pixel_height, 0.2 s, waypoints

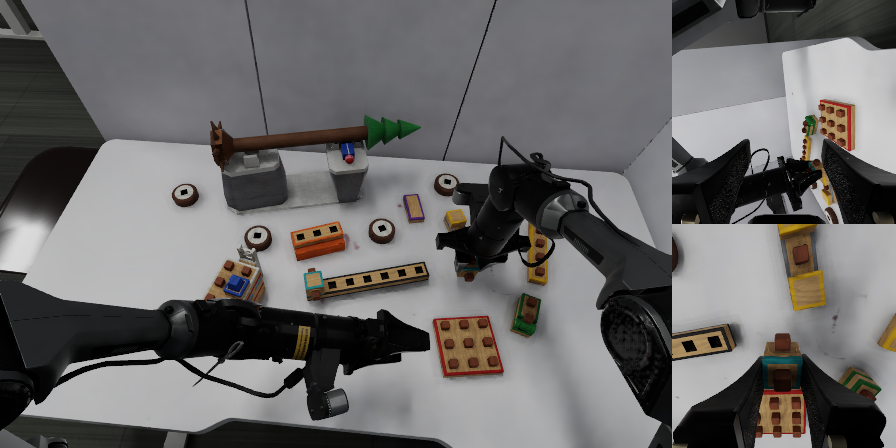R 229 631 359, -4 100 3, 100 4 -1, 31. L 89 534 179, 95 31 0, -31 94 12, 70. Camera 697, 0 82 57, 100 0 0

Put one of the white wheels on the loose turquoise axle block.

R457258079500509512469 L394318179501484502501
